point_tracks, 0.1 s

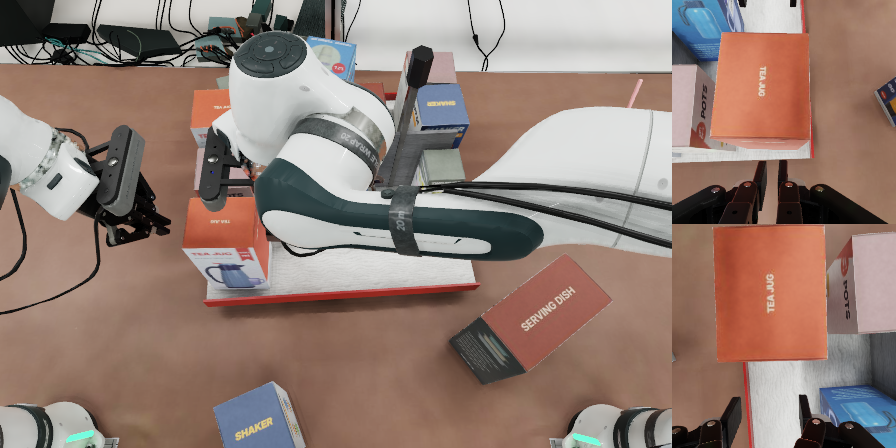R -99 -8 709, -12 44 89, -2 -90 44, 53. L -291 3 695, 38 39 83, 4 90 -44, 14. Camera 926, 2 -44 -90
0: (277.1, 182.0, 0.602)
1: (276.5, 239.0, 0.693)
2: (278.4, 200.7, 0.725)
10: (98.8, 192.7, 0.594)
11: (159.3, 235.0, 0.687)
12: (162.3, 216.6, 0.702)

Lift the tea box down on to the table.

0: (264.9, 181.2, 0.598)
1: (267.5, 238.7, 0.689)
2: (269.9, 200.5, 0.721)
10: (108.8, 184.9, 0.606)
11: (166.1, 228.2, 0.699)
12: (169.4, 210.4, 0.714)
